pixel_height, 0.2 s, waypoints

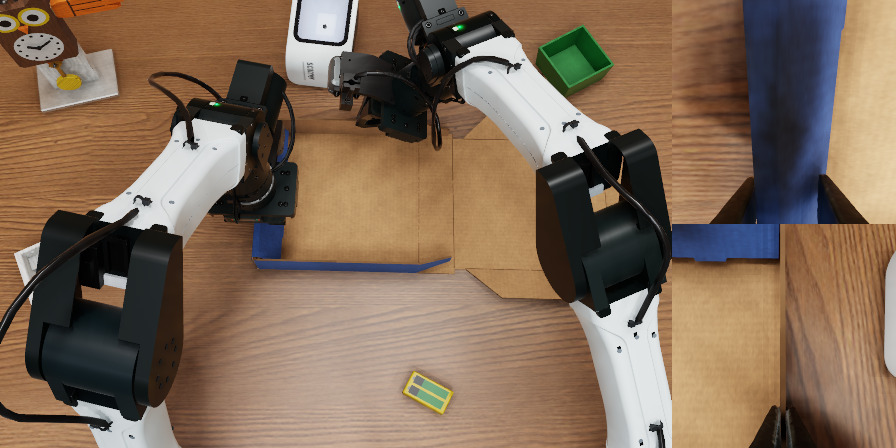R 4 861 437, -57 82 4, 4 -2 100, 3. L -123 870 315, 4 100 3, 100 -4 -3, 26. Camera 905, -4 95 32, 100 4 0

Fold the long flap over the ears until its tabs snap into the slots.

R355130040495501501497 L263220026497501504484
